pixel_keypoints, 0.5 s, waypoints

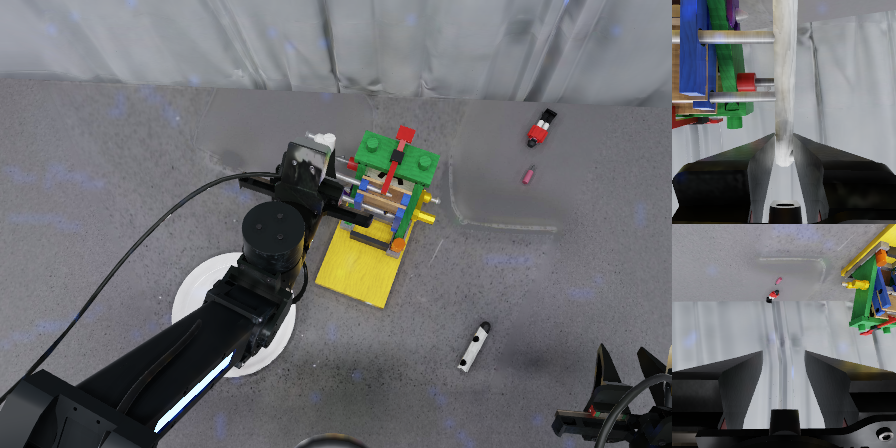R 280 131 474, 8 -58 81, -100 -8 4, 37. L -14 -88 641, 32 -78 53, -94 -32 9, 15. Camera 768, 0 -31 -95

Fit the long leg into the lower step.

R846874499817705499754697500 L471516497500405496514413497
